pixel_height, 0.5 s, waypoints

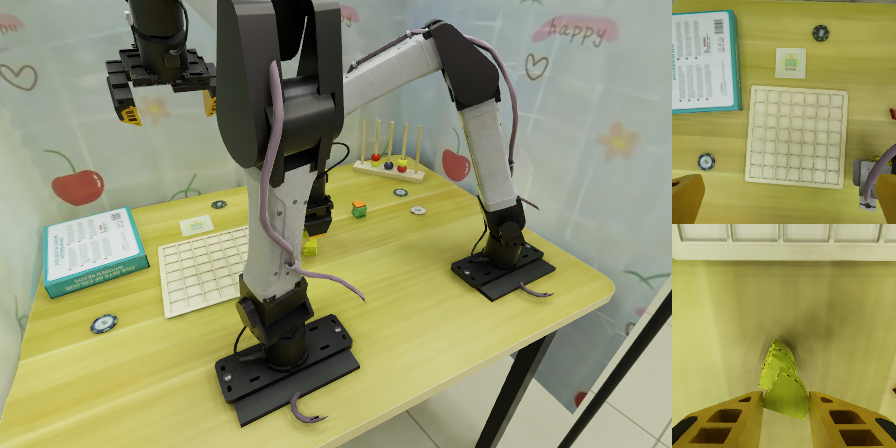R -53 418 599, -5 100 1, -45 -3 89, 24. L -250 163 552, -25 88 40, 87 2 50, 94. Camera 474, 0 56 83, 100 0 0

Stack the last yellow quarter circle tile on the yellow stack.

R313238039500498494496 L174112312
